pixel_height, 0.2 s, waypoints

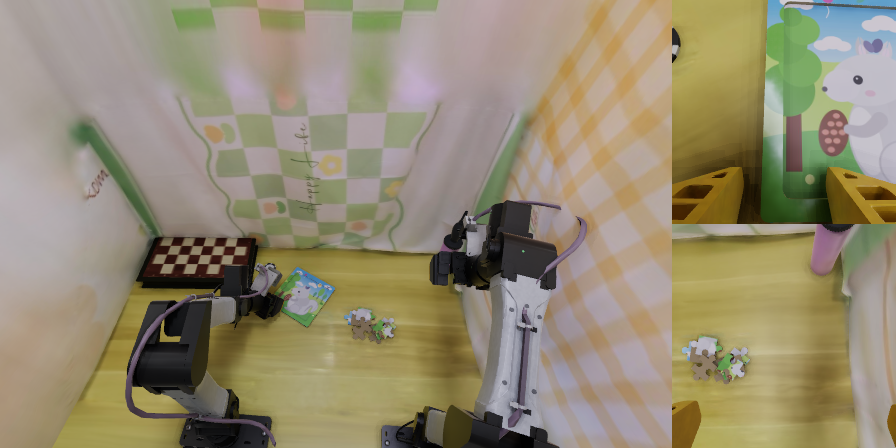R 274 575 370, 1 89 46, 100 2 -8, 94. L -184 862 471, 39 75 53, 85 -7 -53, 42. Camera 881, 1 75 67, 100 -1 0

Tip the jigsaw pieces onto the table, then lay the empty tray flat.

R462275306 L269284099512501501501
